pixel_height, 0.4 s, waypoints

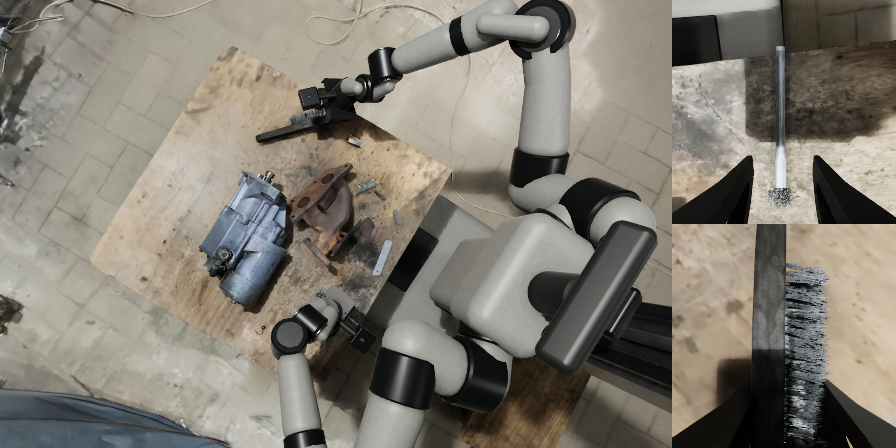R -37 992 343, -53 83 -18, -28 2 96, 39. L 3 956 -136, 19 97 -15, -61 -1 -79, 35. Camera 1021, 0 100 7, 100 0 0

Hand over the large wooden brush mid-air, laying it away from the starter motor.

R319115022501500501461 L338311052500500499502
